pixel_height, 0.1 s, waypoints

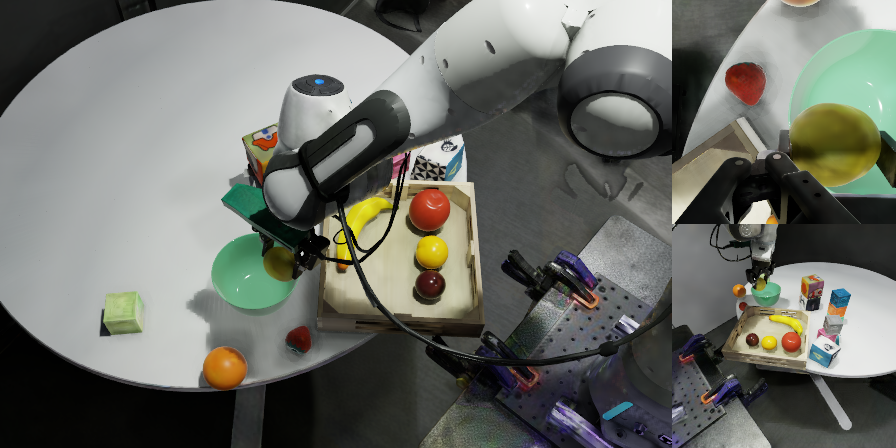R -88 977 589, -19 96 -21, -78 -2 62, 61. Camera 1110, 0 83 56, 100 0 0

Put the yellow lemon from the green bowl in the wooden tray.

R322260150502493497461
